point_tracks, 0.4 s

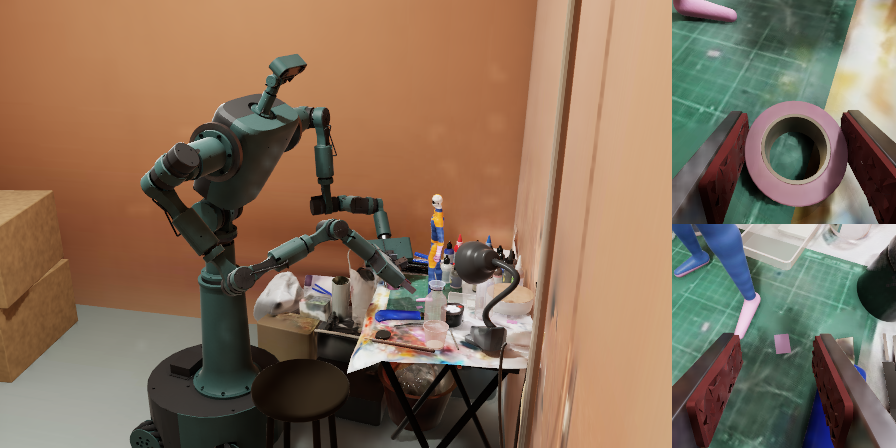R 208 177 1757, 71 59 38, 21 34 -92, 32. L 179 181 1907, 14 87 -48, -98 7 -16, 40. Base. Camera 844, 0 -94 -34
0: (380.0, 262.5, 1.711)
1: (405.9, 282.2, 1.781)
2: (411.9, 290.1, 1.733)
10: (386.8, 248.2, 1.964)
11: (384.2, 283.3, 1.902)
12: (403.1, 281.7, 1.912)
base: (0.000, 0.000, 0.000)

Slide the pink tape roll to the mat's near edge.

0: (380.0, 262.5, 1.711)
1: (406.0, 282.2, 1.781)
2: (411.8, 290.0, 1.734)
10: (387.4, 244.4, 1.967)
11: (385.7, 279.1, 1.905)
12: (402.7, 277.8, 1.914)
